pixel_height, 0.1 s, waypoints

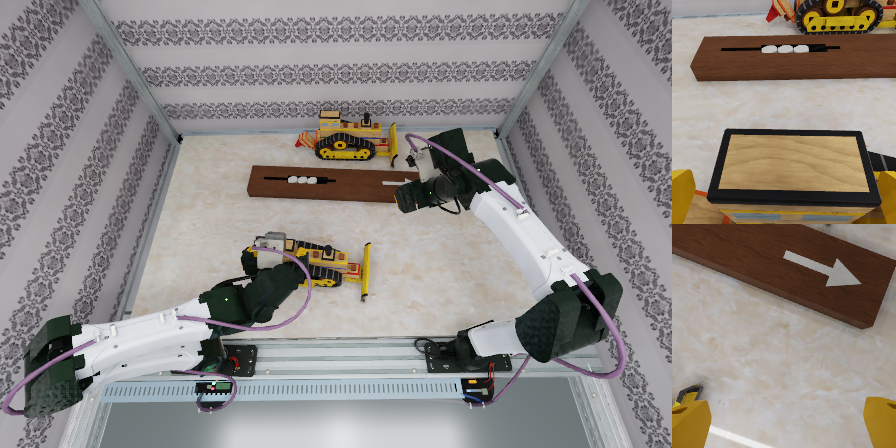R 192 645 445, -17 86 47, 94 0 35, 77. L -143 701 323, 8 43 90, 100 1 -9, 92. Camera 848, -1 87 49, 100 1 0

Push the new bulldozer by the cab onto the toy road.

R419195203500500500501 L284248143501503499501
